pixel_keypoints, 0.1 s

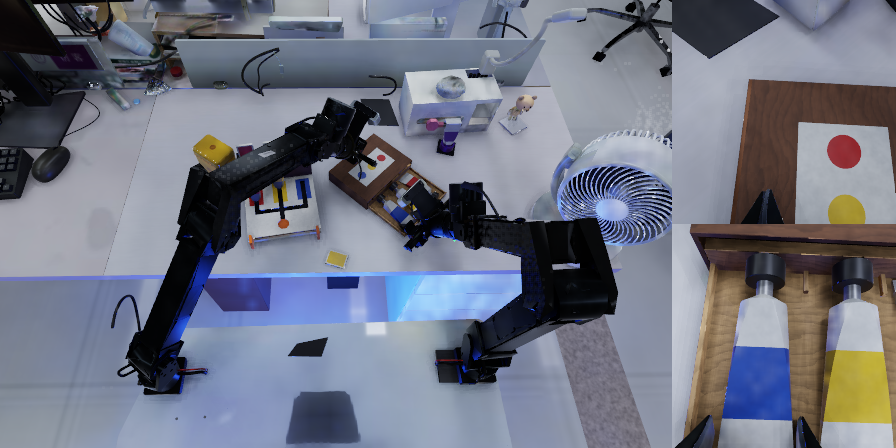R 172 -8 931, -50 -8 86, 69 -64 34, 40. L 56 -187 966, 45 -12 88, 76 57 -31, 0. Camera 832, 1 -48 -88

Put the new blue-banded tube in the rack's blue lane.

R609501501565505503579485500 L501383500526390500519384500
